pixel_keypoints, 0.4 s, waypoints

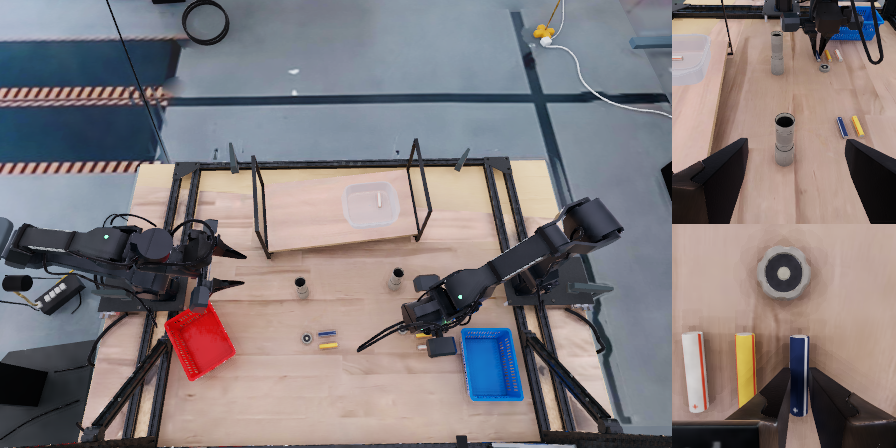R 219 241 981, -13 45 88, -11 -89 44, 9. L -204 98 847, 89 18 41, 2 90 -44, 53. Camera 1005, -1 -44 -90

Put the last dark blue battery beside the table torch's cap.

R605628501588652503587640499 L346556500403595498406542501
